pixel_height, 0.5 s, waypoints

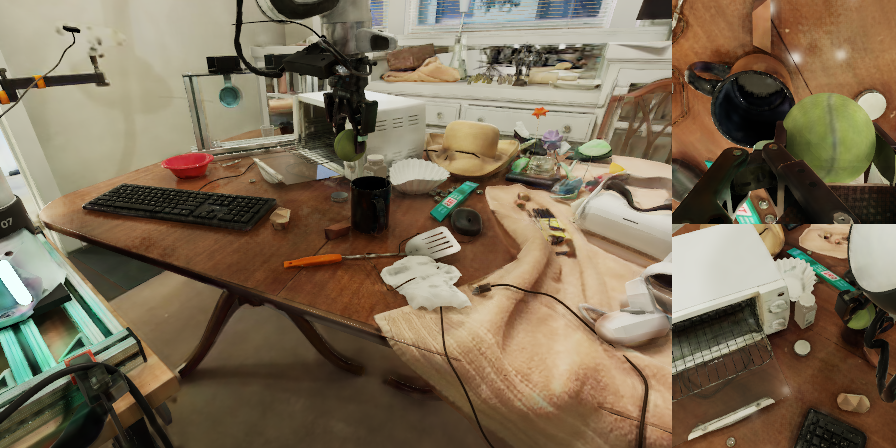R 24 191 696, 2 100 5, -56 -3 83, 56. Camera 353, -1 47 88, 100 2 0

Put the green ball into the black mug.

R367149163495499502460
